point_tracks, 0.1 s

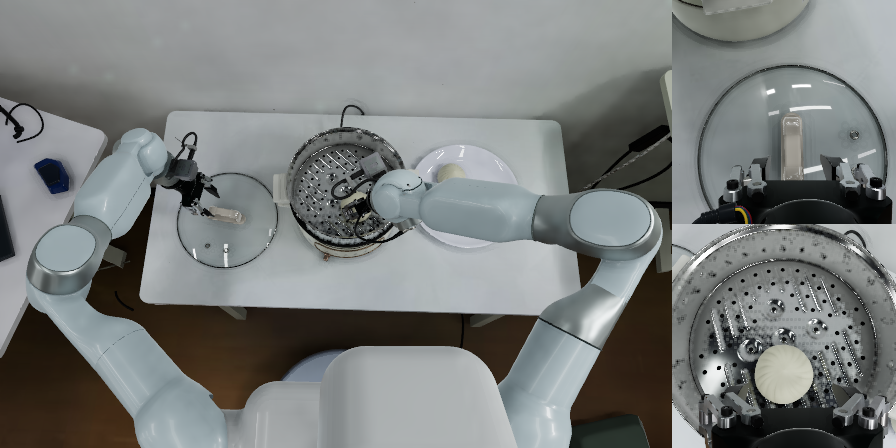R 67 -50 1196, -16 1 99, 88 -45 15, 90. L -320 -48 1322, 30 36 88, -19 93 -31, 55. Camera 1345, -1 -32 -95
0: (376.4, 200.1, 1.078)
1: (344.1, 213.2, 1.188)
2: (384.3, 192.7, 1.204)
10: (188.6, 186.4, 1.216)
11: (210.4, 218.9, 1.310)
12: (218.0, 192.7, 1.334)

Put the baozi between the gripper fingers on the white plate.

0: (373.9, 202.2, 1.081)
1: (341.9, 215.4, 1.191)
2: (382.1, 194.9, 1.208)
10: (188.6, 186.3, 1.216)
11: (210.4, 218.9, 1.310)
12: (217.9, 192.6, 1.334)
